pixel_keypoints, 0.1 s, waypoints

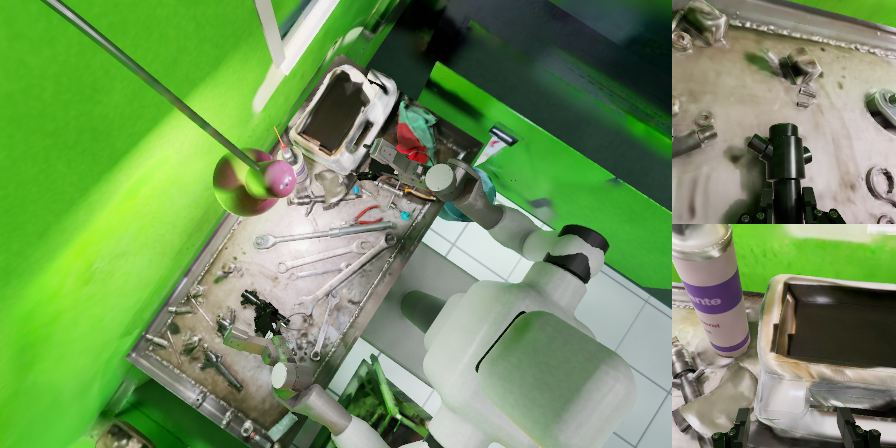R 70 -175 1091, -72 -30 63, 43 -90 7, 70. L -218 240 1159, -42 -52 74, 54 -80 -26, 23. Camera 1212, -1 -9 -100

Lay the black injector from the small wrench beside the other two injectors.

L437664511427617513423624508
